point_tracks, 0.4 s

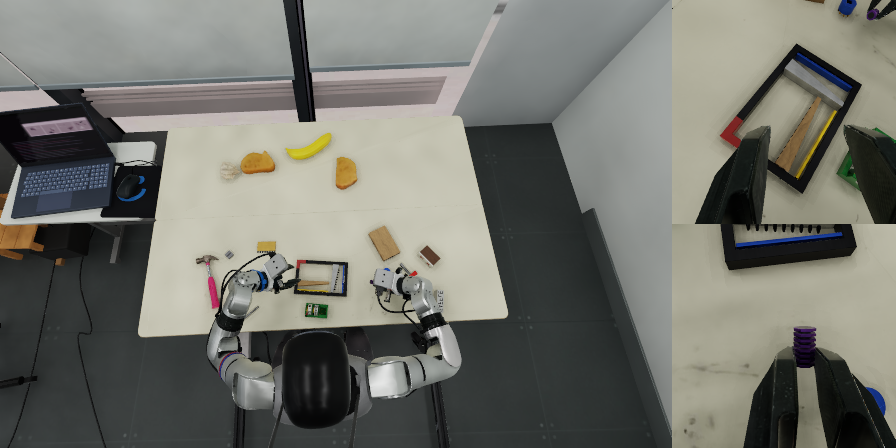R 127 185 1048, -62 7 78, 24 -93 28, 11. L -122 146 975, 72 -6 69, 50 74 -45, 42. Camera 1104, 0 -35 -94
0: (406.4, 285.6, 0.954)
1: (375.3, 287.8, 1.043)
2: (377.4, 278.1, 1.052)
10: (258.3, 281.3, 0.892)
11: (299.1, 282.7, 0.961)
12: (289.7, 265.4, 0.990)

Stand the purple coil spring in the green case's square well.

0: (391.8, 284.9, 0.957)
1: (356.9, 282.3, 1.030)
2: (358.2, 275.9, 1.034)
10: (265.2, 275.0, 0.884)
11: (303.6, 282.5, 0.957)
12: (297.0, 262.8, 0.982)
